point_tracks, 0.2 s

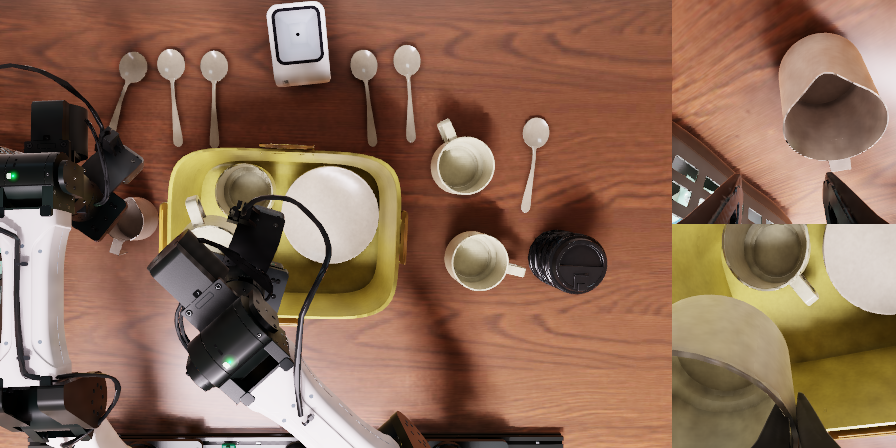R -123 55 795, -12 -23 97, 95 26 18, 6. L -352 -20 893, -15 13 98, 81 59 5, 38. Camera 1018, 1 7 -100
0: (239.0, 297.4, 0.679)
1: (232.3, 263.3, 0.792)
2: (251.7, 268.3, 0.797)
10: (74.2, 196.2, 0.776)
11: (112.6, 221.9, 0.895)
12: (80.2, 198.7, 0.892)

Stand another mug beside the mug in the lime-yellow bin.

0: (218.8, 284.5, 0.726)
1: (222.2, 259.8, 0.843)
2: (236.6, 262.1, 0.845)
10: (74.2, 196.3, 0.776)
11: (112.5, 221.9, 0.895)
12: (80.4, 198.9, 0.892)
